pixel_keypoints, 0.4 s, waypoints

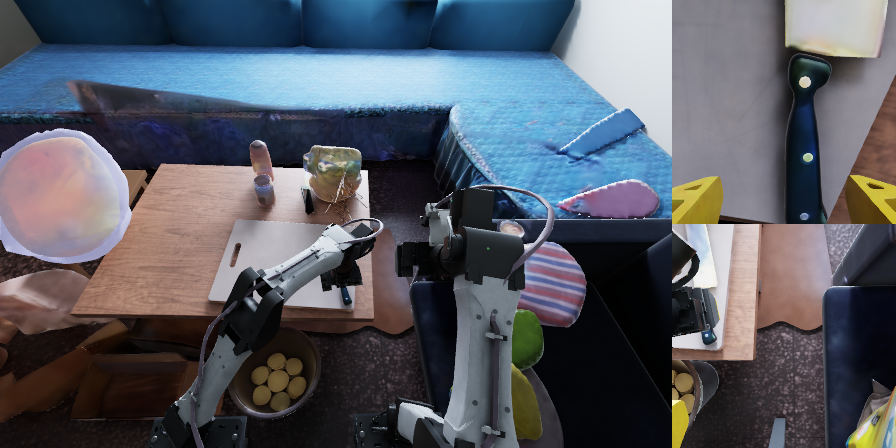R 192 79 612, -1 17 99, 100 0 1, 94. L 13 177 872, -2 54 84, 98 -15 12, 56. Camera 830, 2 -63 -78

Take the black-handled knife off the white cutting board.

L512566496519587500497593498
